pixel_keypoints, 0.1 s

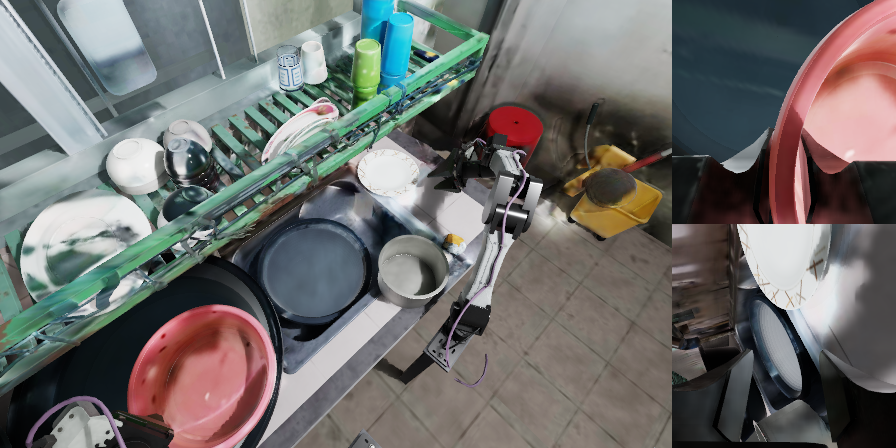R 328 -146 1124, -76 -4 65, 51 58 63, 55. L -321 346 587, -48 -13 87, 59 -78 21, 19. Camera 966, 0 -54 -84

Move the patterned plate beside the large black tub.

R632435526593421519599447523 L316869501319790497311806504
